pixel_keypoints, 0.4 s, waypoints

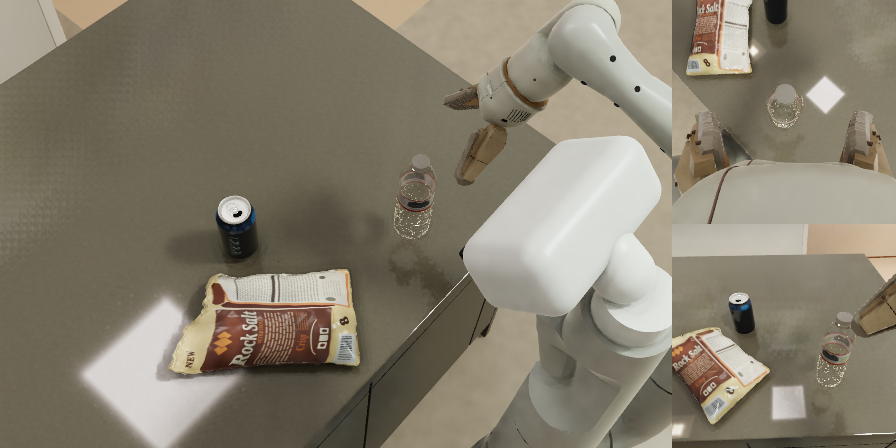R 180 -125 1308, -57 45 69, -5 -86 51, 132. Camera 1305, 0 -52 -86

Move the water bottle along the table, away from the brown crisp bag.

R666324507618446508606331506
